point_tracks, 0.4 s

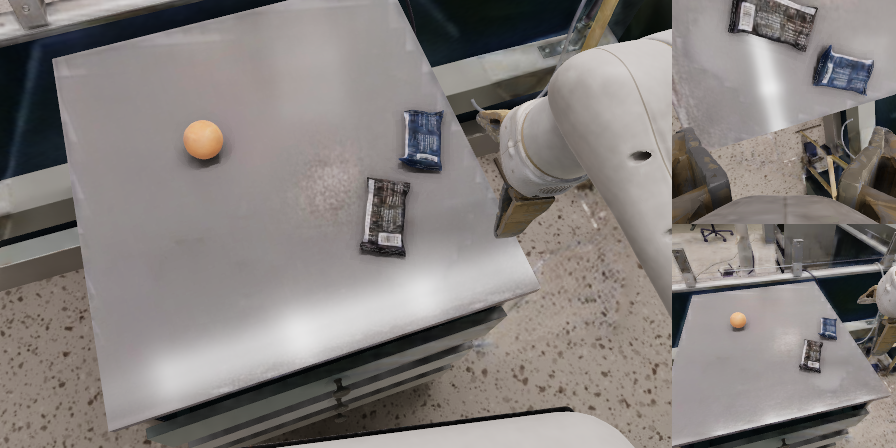R 186 -57 662, -15 15 98, -11 -99 13, 130. Camera 740, -1 -40 -91
0: (543.6, 148.3, 0.544)
1: (501.1, 238.6, 0.652)
2: (482.4, 116.0, 0.671)

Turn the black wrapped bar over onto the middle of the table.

0: (486.0, 186.3, 0.584)
1: (488.6, 224.8, 0.704)
2: (426.2, 163.2, 0.703)
